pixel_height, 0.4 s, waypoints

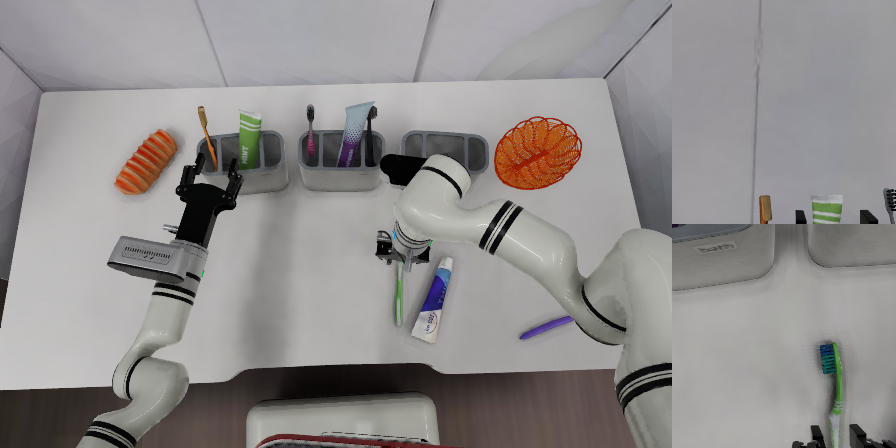R 116 824 195, 0 100 0, 99 0 -13, 26. L -183 688 311, 19 8 98, 98 -3 -19, 48. Camera 877, 1 95 30, 100 -1 0

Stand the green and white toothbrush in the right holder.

R404252014499505500501 L216166189500500500501
